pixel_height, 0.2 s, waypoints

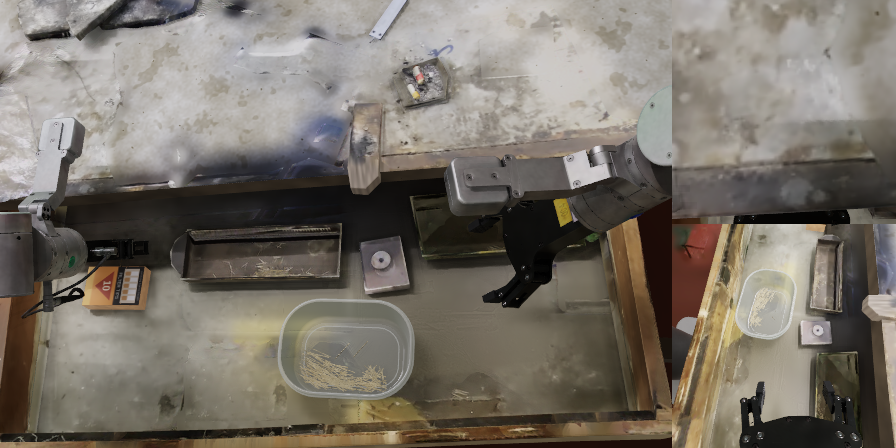R 46 707 246, -60 80 -7, -12 0 99, 70. L -421 830 331, 0 93 38, 100 0 -2, 15. Camera 845, -15 91 38, 99 16 0

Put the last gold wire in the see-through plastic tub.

R490260138501501499501 L121250009500501500499
